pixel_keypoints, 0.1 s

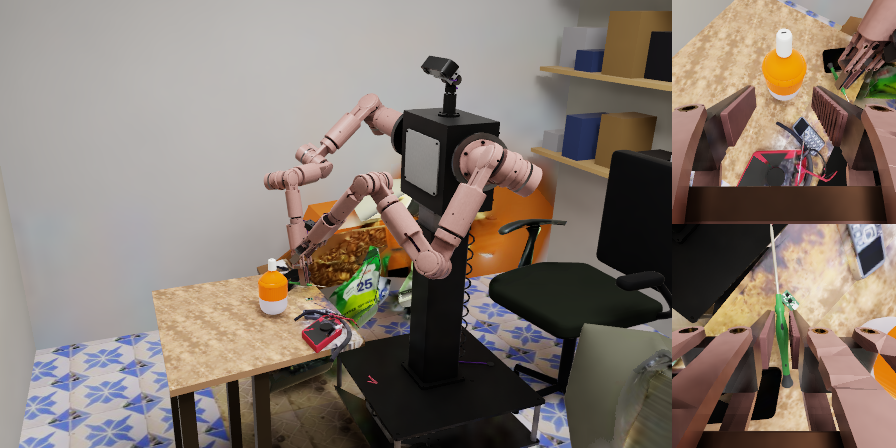R -101 181 1979, 13 99 11, -42 16 -89, 13. L -101 95 1760, -52 59 62, 59 -28 76, 51. Camera 906, 0 -94 -34

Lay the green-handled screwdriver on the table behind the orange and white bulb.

R456516515463570505460571512 L486513500474543502456556498
